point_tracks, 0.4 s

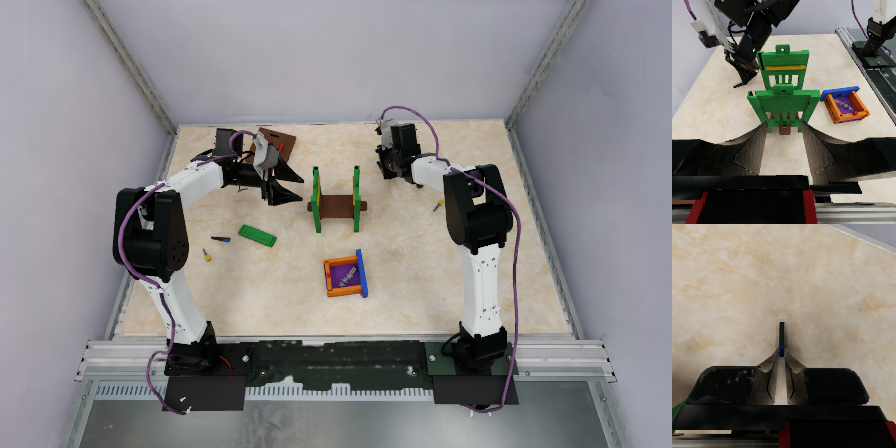R 149 -170 1049, -24 -27 93, 94 -32 15, 7. L -95 -93 870, 99 8 12, -1 88 -48, 53. Camera 862, -3 -48 -88
0: (400.7, 174.0, 0.938)
1: (380.3, 170.1, 1.047)
2: (388.3, 167.5, 1.052)
10: (251.0, 183.6, 0.855)
11: (297.9, 199.9, 0.852)
12: (299.7, 176.3, 0.887)

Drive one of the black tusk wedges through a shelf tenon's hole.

0: (402.2, 167.8, 0.913)
1: (381.9, 162.5, 1.021)
2: (387.9, 160.6, 1.025)
